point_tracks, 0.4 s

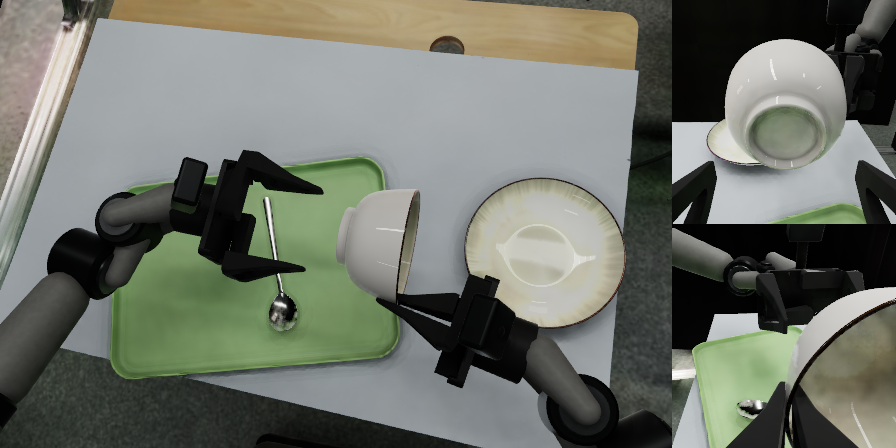R 51 74 554, -91 -33 25, 38 -91 19, 3. L -34 4 586, 97 17 -20, -21 95 -23, 80. Camera 717, -15 -27 -95
0: (511.4, 347.9, 0.524)
1: (384.7, 312.0, 0.552)
2: (393.4, 289.5, 0.556)
10: (195.4, 208.6, 0.610)
11: (291.4, 275.0, 0.574)
12: (313.6, 182.2, 0.598)

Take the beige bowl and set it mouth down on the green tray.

0: (511.9, 346.9, 0.523)
1: (385.6, 309.1, 0.551)
2: (393.1, 289.9, 0.555)
10: (211.0, 210.0, 0.607)
11: (308.6, 276.5, 0.571)
12: (330.0, 183.4, 0.594)
